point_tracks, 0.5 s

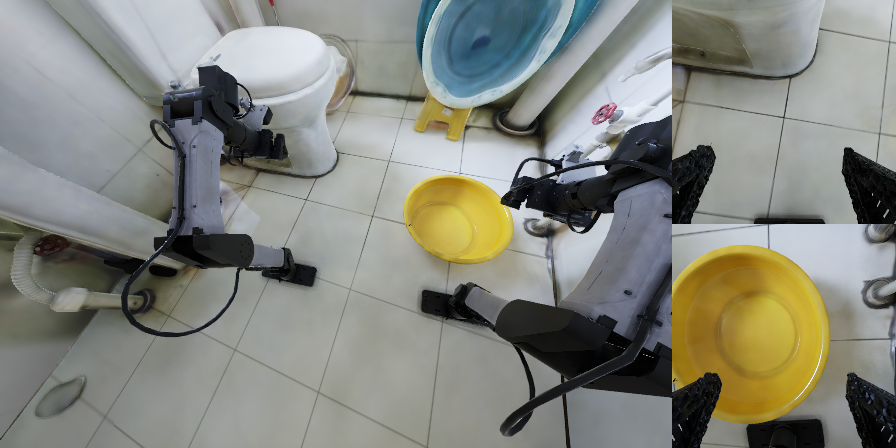R 453 -43 464, 14 4 99, 93 33 -15, 94. L -192 -207 571, 22 -5 97, 97 12 -21, 94. Camera 709, -12 -43 -89
0: (581.8, 196.7, 0.346)
1: (500.8, 198.5, 0.473)
2: (552.3, 213.5, 0.456)
10: (242.5, 137.6, 0.454)
11: (288.5, 154.1, 0.559)
12: (253.4, 152.3, 0.583)

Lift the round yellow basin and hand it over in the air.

0: (584.6, 241.8, 0.371)
1: (505.9, 219.9, 0.486)
2: (532.6, 253.7, 0.494)
